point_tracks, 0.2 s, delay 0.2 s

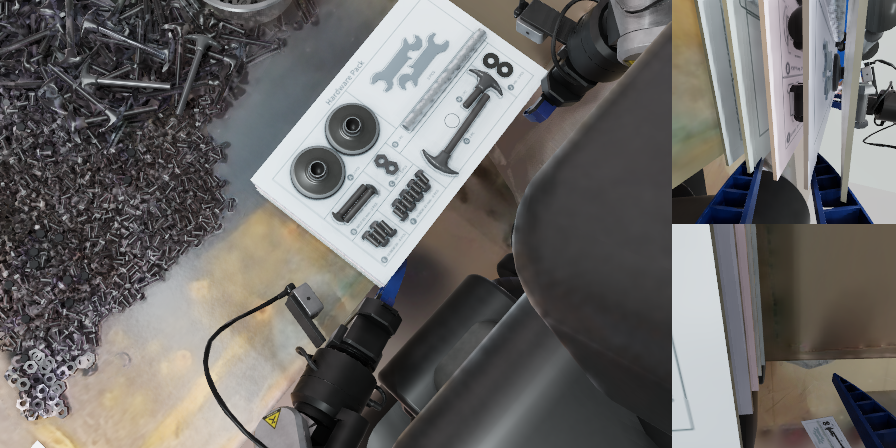R 319 -201 1025, -8 8 99, 64 -76 11, 102. L 85 68 961, 47 -75 47, 22 -42 -88, 39. Camera 1002, 0 -17 -99
0: (589.1, 62.2, 0.906)
1: (527.5, 118.0, 1.019)
2: (577.8, 56.9, 1.032)
10: (358.7, 345.6, 0.905)
11: (404.4, 265.5, 0.935)
12: (391.7, 281.0, 0.987)

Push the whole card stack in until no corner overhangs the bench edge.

0: (585.8, 58.9, 0.906)
1: (523.4, 114.7, 1.017)
2: (573.6, 53.7, 1.032)
10: (358.7, 345.7, 0.905)
11: (404.4, 265.5, 0.935)
12: (391.6, 281.0, 0.988)
